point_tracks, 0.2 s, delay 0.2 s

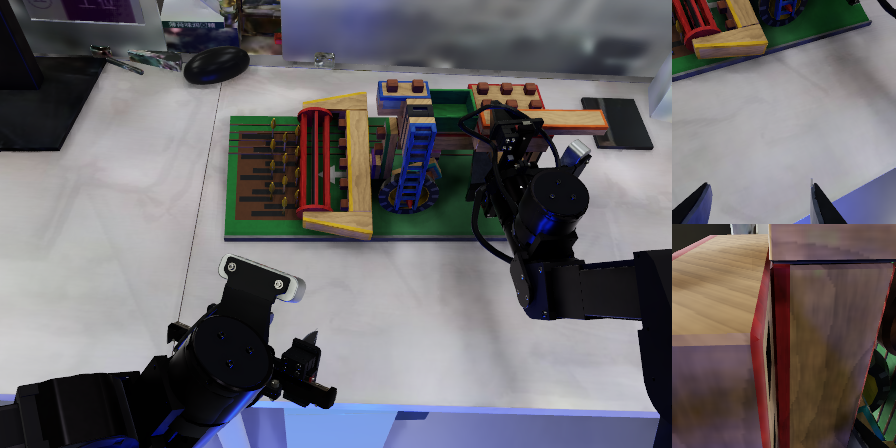R 200 -124 777, -16 -82 55, -6 57 82, 79. L -48 108 591, 42 -23 88, 89 30 -35, 48. Camera 701, 4 -57 -82
0: (516.7, 202.6, 0.711)
1: (497.3, 102.8, 0.736)
2: (477.1, 155.4, 0.818)
10: (217.4, 387.7, 0.486)
11: (318.3, 343.4, 0.579)
12: (259.9, 319.1, 0.603)

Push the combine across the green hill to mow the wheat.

0: (484.4, 204.0, 0.710)
1: (461.1, 116.7, 0.755)
2: (451.2, 148.2, 0.802)
10: (217.4, 387.5, 0.486)
11: (318.7, 343.5, 0.579)
12: (259.5, 318.9, 0.603)
